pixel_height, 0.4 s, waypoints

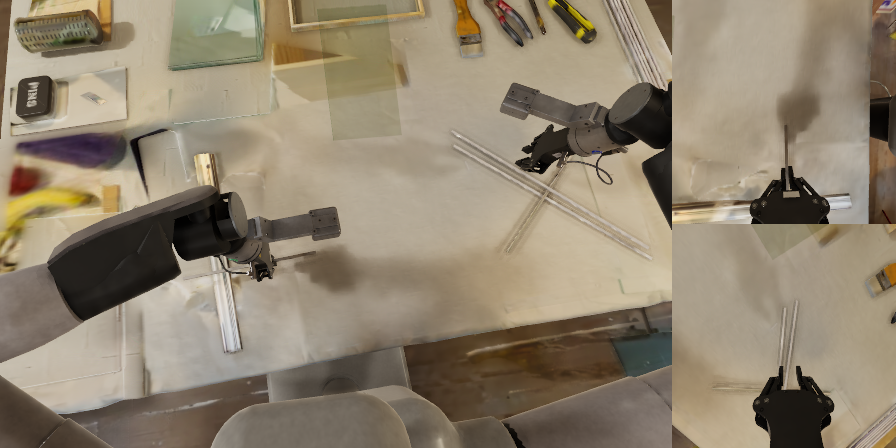R 359 713 351, -16 96 24, 49 -13 86, 22. L -130 748 154, 11 99 3, 20 0 -98, 5. Camera 796, -1 96 29, 100 1 0

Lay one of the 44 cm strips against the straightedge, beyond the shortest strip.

R526162060498507512499 L298261047501500499495
